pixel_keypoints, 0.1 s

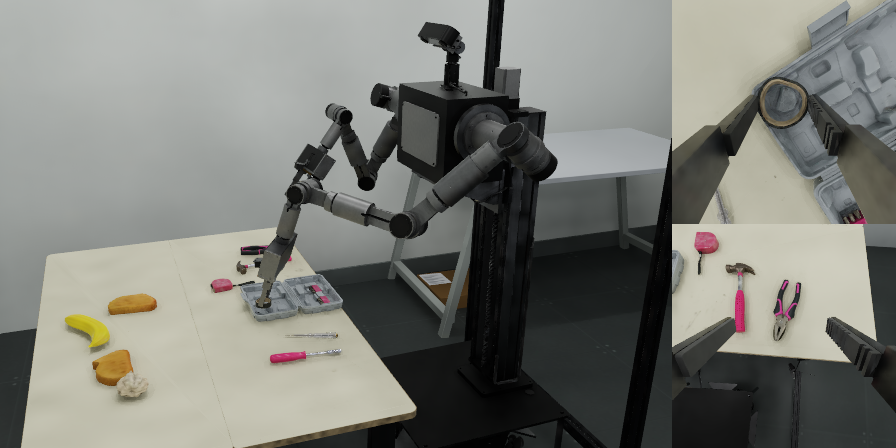R -142 -91 2263, -56 83 4, -40 -31 86, 75. L -190 194 1840, -30 87 39, 21 -34 92, 41. Camera 872, 0 -94 -34

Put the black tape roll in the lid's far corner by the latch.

R477413500463465498452451502 L441554501431606498426617504
